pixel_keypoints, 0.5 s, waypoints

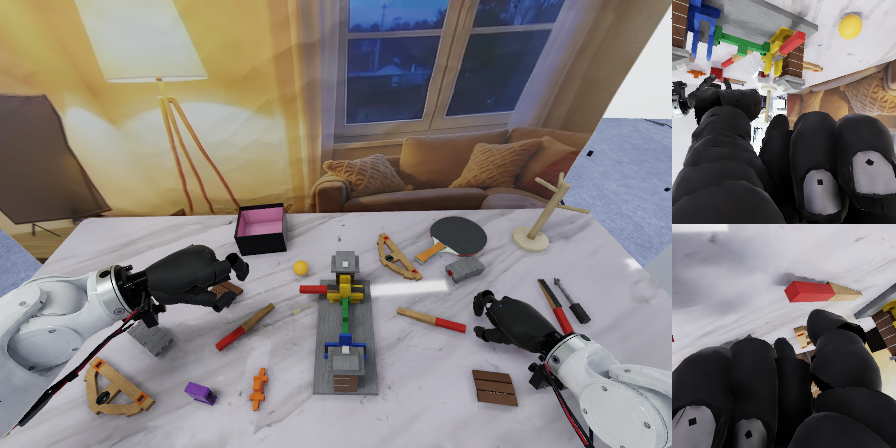R 290 198 589, -55 42 72, -37 65 -66, 25, tips -55 -113 190, -44 -146 200, -50 -116 104, -25 -109 113, -14 -106 107. L -170 107 501, 77 48 41, 35 -87 35, 19, tips -17 124 206, -6 138 204, -23 116 122, -2 109 119, 11 106 112. Camera 619, -2 -72 -69

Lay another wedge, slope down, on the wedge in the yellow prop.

R676635570623636563620667559t501499500i500501500 L332546499408574502396611498t500500500i500499499l500500500
